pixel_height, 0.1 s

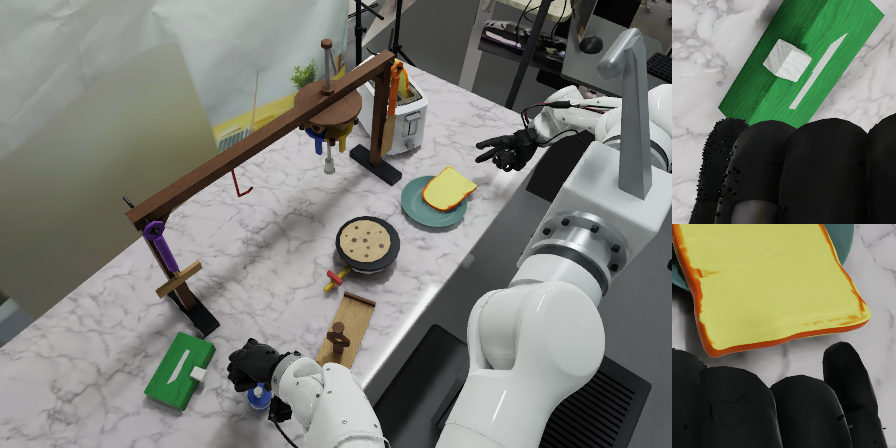R 384 938 917, -92 17 34, -15 -98 9, 30, tips 16 -133 209, 29 -159 195, 12 -122 113, 25 -126 115, 25 -115 98. L -171 942 310, -15 99 -7, -85 -9 53, 48, tips -25 137 195, -14 191 200, -8 130 109, -4 126 98, 9 126 85. Camera 1052, 0 81 59, 100 0 0

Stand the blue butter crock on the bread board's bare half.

R480154115500500500499t500500500i500500500m500500500r500500500 L252381111491515504506t499499500i499501500
